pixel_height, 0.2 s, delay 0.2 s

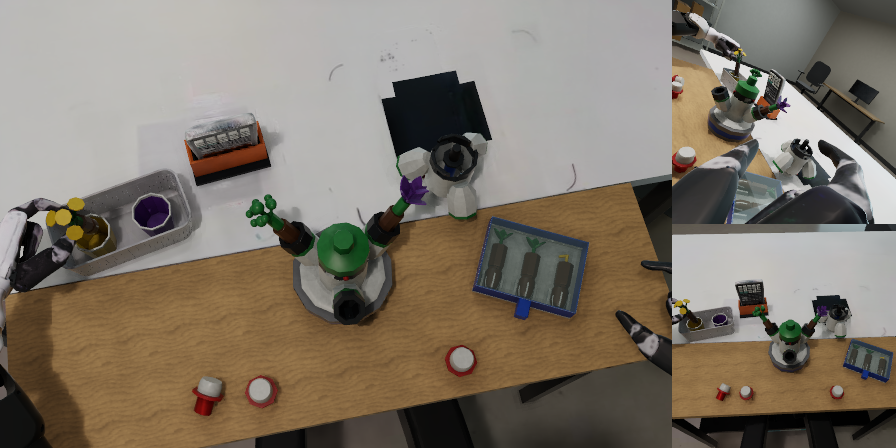R 323 785 209, -88 5 47, 38 -50 78, 52, tips 1 86 170, 0 154 180, -12 94 122, -29 102 125, -46 105 121. L -326 874 327, 78 43 44, -36 -27 89, 13, tips -2 110 156, -2 151 161, 11 110 106, 31 106 108, 49 108 108. Camera 1005, 0 94 35, 100 0 0

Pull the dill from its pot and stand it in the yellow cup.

R636295220500500500505t500501500i500500500 L081230101499500500487t500500500i500500500r500500500
